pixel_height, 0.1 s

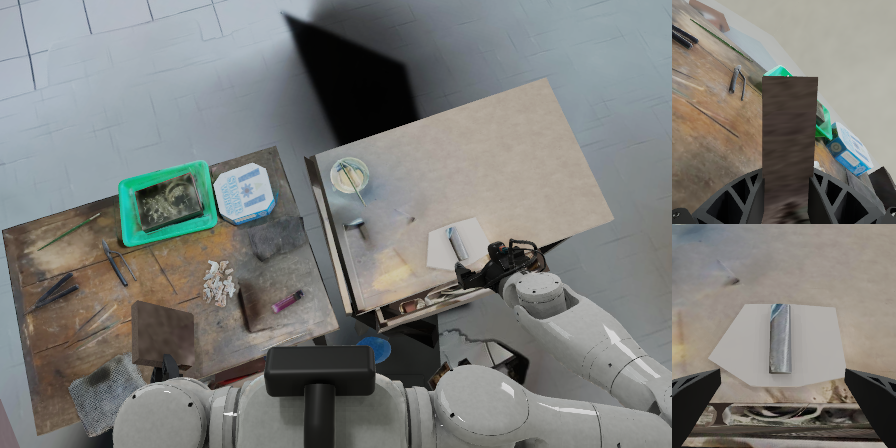R 318 1143 282, -21 81 55, 93 0 36, 88. L -376 1137 66, -25 29 92, 69 -62 38, 28. Camera 1246, -1 95 31, 100 1 0

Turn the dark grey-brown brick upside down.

R479262103500500500501 L169367098513490466472
